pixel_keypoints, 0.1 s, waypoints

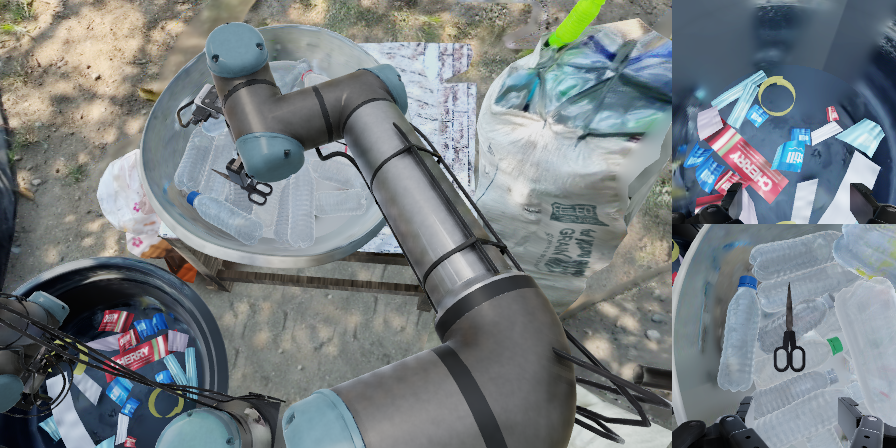R -139 -110 874, -5 34 94, 45 -83 32, 72. L -661 376 1140, 23 44 87, -40 85 -33, 87. Camera 1498, -4 -37 -93

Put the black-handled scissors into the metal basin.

R418357488412441488439379491 L188719500213766499242699501
